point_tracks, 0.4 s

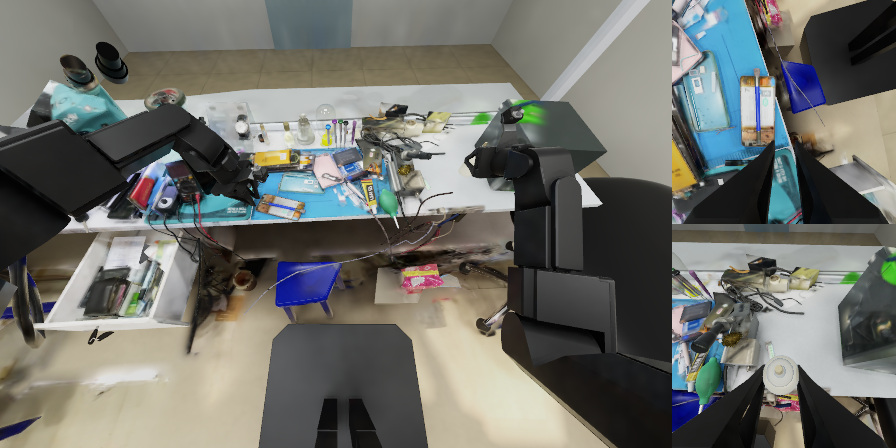R 356 -164 545, -6 -33 94, 100 -7 4, 34. L -222 -66 571, 30 54 79, -24 84 -48, 22. Base. Camera 574, 0 -50 -87
0: (515.0, 162.9, 0.432)
1: (464.7, 160.7, 0.544)
2: (485.1, 159.4, 0.546)
10: (220.9, 166.0, 0.476)
11: (250.0, 205.9, 0.560)
12: (256.7, 193.5, 0.581)
base: (0.000, 0.000, 0.000)

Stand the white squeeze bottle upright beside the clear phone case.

0: (492.7, 183.7, 0.403)
1: (445.8, 177.5, 0.514)
2: (453.3, 175.9, 0.516)
10: (220.9, 166.1, 0.476)
11: (249.8, 206.2, 0.560)
12: (256.9, 193.3, 0.581)
base: (0.000, 0.000, -0.002)
